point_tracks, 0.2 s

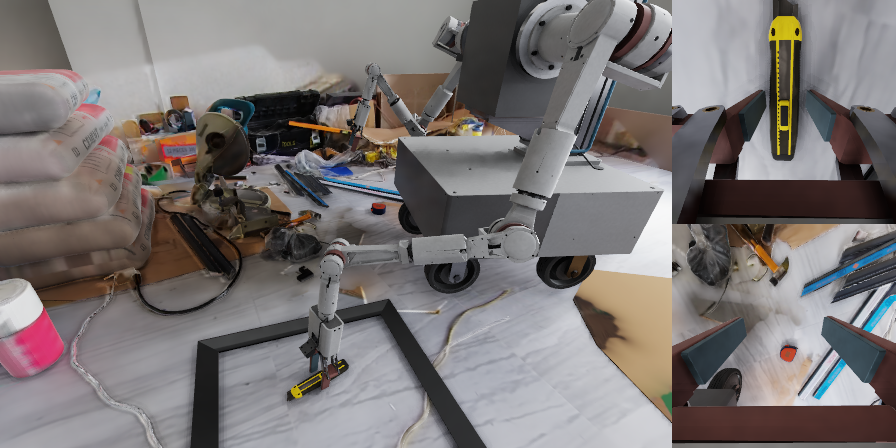R 67 -326 1425, -26 85 45, -8 -49 87, 78. L -40 368 801, -10 89 44, -55 -41 73, 45. Camera 733, 0 -87 -49
0: (359.7, 121.0, 1.371)
1: (352.9, 151.9, 1.382)
2: (350.1, 145.4, 1.467)
10: (323.5, 339.0, 0.749)
11: (312.6, 365.9, 0.825)
12: (326.5, 386.1, 0.777)

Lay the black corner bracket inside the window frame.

0: (359.7, 121.0, 1.371)
1: (352.9, 151.9, 1.382)
2: (350.1, 145.4, 1.468)
10: (323.6, 335.3, 0.744)
11: (312.6, 362.6, 0.820)
12: (326.7, 382.9, 0.772)
